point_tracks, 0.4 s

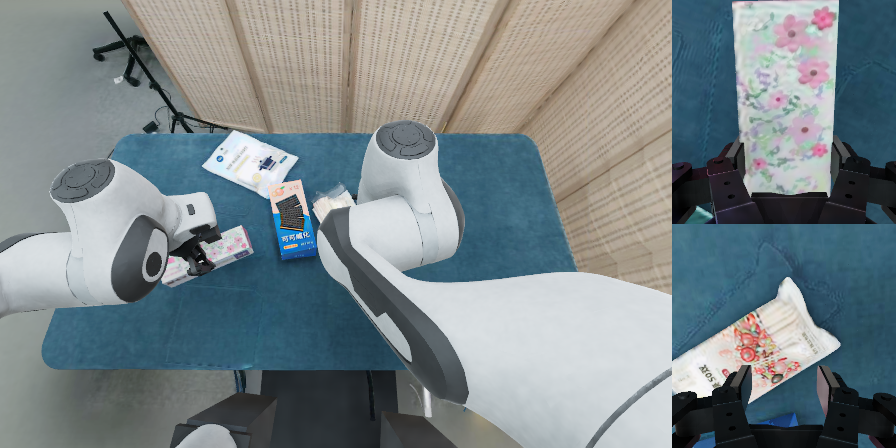R 79 22 631, -1 37 93, -12 92 -37, 47. L -295 65 633, 0 36 93, 41 85 -33, 54. Camera 766, 0 -38 -92
0: (379.0, 211.6, 0.520)
1: (372.1, 220.0, 0.643)
2: (369.9, 247.9, 0.619)
10: (177.1, 235.9, 0.521)
11: (209.5, 267.7, 0.621)
12: (201.1, 238.8, 0.645)

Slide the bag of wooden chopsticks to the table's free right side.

0: (351.8, 201.4, 0.619)
1: (351.0, 211.8, 0.742)
2: (348.4, 233.9, 0.718)
10: (107.7, 204.8, 0.533)
11: (148.2, 234.7, 0.638)
12: (146.3, 221.9, 0.650)
